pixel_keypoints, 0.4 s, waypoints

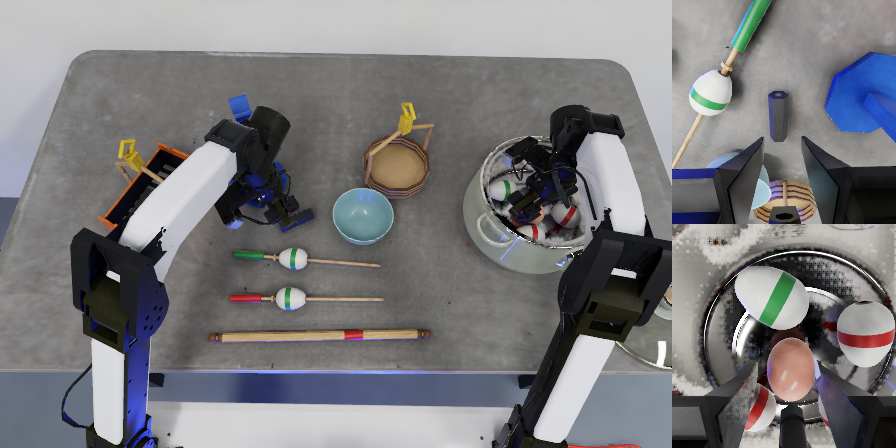R 371 -26 893, -1 45 90, 84 -48 25, 51. L -100 -36 874, 18 33 93, -49 -79 37, 35. Camera 852, 2 -45 -89

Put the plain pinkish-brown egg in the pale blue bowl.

R720430500680492501705468499 L431439517445458516459494514
